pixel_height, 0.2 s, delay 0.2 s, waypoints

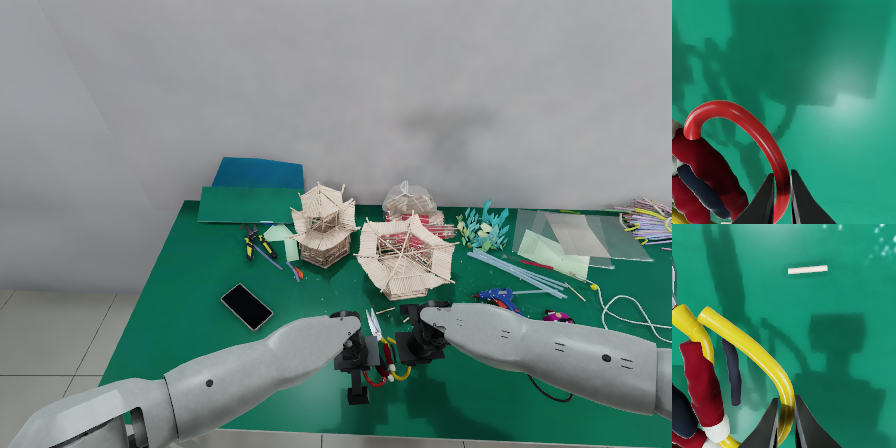R 179 826 321, -9 100 4, 99 9 10, 10. L 63 830 309, 22 97 5, -98 22 -1, 10. Base. Camera 909, 0 73 69, 100 0 0

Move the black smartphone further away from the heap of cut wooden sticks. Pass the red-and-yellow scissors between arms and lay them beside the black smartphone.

R409358082499499499517 L362366076499501501490 B500500500
